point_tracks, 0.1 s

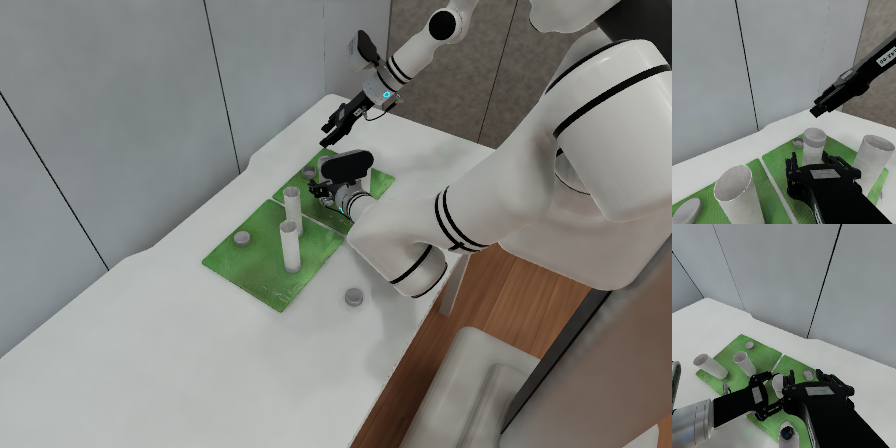R -20 -196 985, -67 48 56, 4 -73 68, 48. L -25 -97 1011, -34 -32 88, 92 -28 26, 52. Camera 747, 0 -68 -73
0: (365.8, 99.7, 0.917)
1: (326.1, 144.0, 0.962)
2: (327.9, 125.6, 1.008)
10: (344.1, 194.7, 0.905)
11: (339.8, 176.7, 1.020)
12: (310.0, 185.0, 1.002)

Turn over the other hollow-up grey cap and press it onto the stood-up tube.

0: (366.4, 105.7, 0.947)
1: (327.4, 147.8, 0.993)
2: (330.3, 129.5, 1.040)
10: (345.9, 196.9, 0.896)
11: (341.3, 178.3, 1.011)
12: (311.1, 187.3, 0.993)
